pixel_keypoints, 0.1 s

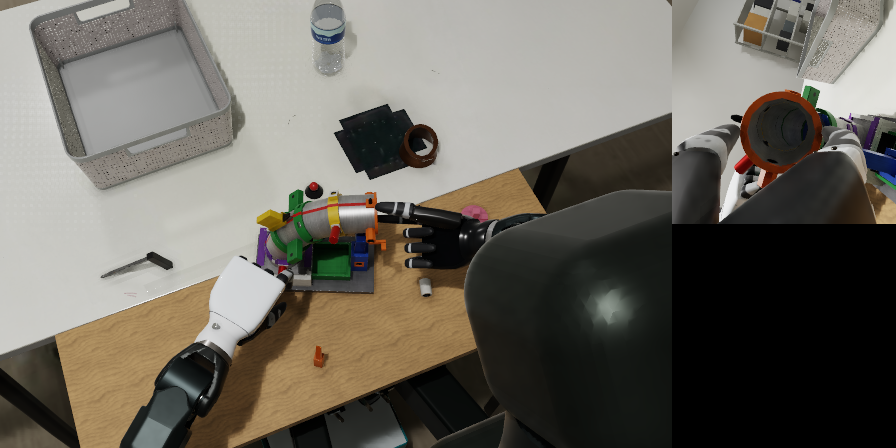R 65 -14 1069, -94 -31 15, 8 21 97, 61, tips -19 32 218, -12 106 212, -21 60 145, -42 70 137, -64 81 133. L -74 108 1067, 55 8 83, 24 -97 -6, 19, tips 24 98 184, 18 139 182, 26 99 132, 45 106 120, 66 117 112. Camera 1107, 0 -48 -88

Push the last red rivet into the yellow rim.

R619524500542482521543490480t500500500i500500500 L400607501447594510437639506t500501500i500500500
